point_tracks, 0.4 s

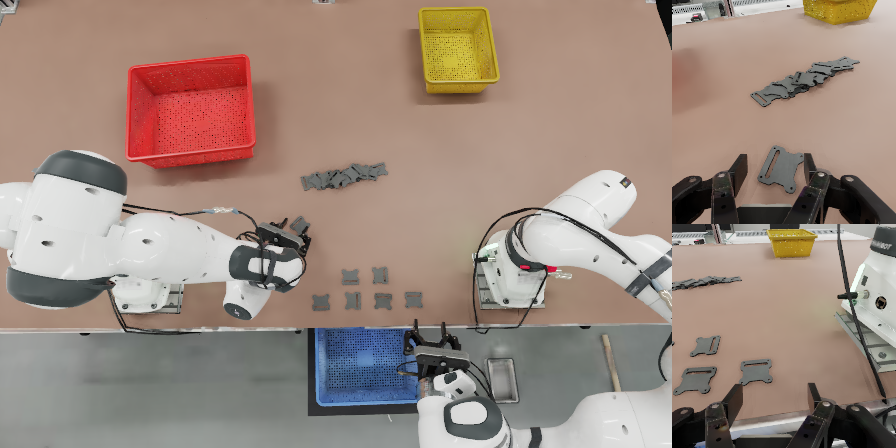R 252 271 1041, 11 -61 78, 99 11 -5, 67. L -119 7 1149, 29 -55 78, 92 38 -8, 60. Camera 1128, 0 -30 -95
0: (433.6, 364.8, 0.947)
1: (413.3, 322.8, 1.043)
2: (445.8, 326.9, 1.039)
10: (279.4, 250.8, 1.055)
11: (308.3, 231.6, 1.146)
12: (283.7, 221.3, 1.152)

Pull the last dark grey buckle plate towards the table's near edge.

0: (433.6, 364.9, 0.946)
1: (413.4, 323.0, 1.043)
2: (445.7, 326.9, 1.039)
10: (279.1, 250.7, 1.058)
11: (307.9, 231.4, 1.148)
12: (283.2, 221.2, 1.154)
